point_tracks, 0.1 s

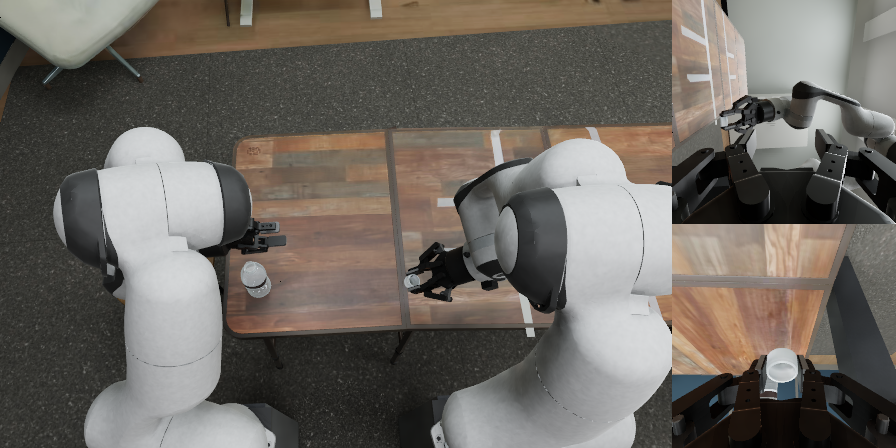R 180 128 1100, -67 33 66, 5 91 -41, 29. L -122 21 997, 99 -7 -8, -10 -41 -90, 60. Camera 1199, -1 -42 -91
0: (460.1, 265.9, 1.021)
1: (414.2, 270.3, 1.110)
2: (416.8, 291.1, 1.090)
10: (219.3, 238.7, 1.006)
11: (272.0, 226.5, 0.960)
12: (280.5, 241.9, 1.033)

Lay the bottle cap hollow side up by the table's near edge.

0: (463.2, 273.7, 1.025)
1: (424.4, 285.1, 1.120)
2: (425.5, 293.5, 1.112)
10: (219.3, 238.9, 1.006)
11: (272.1, 226.6, 0.961)
12: (280.5, 242.0, 1.033)
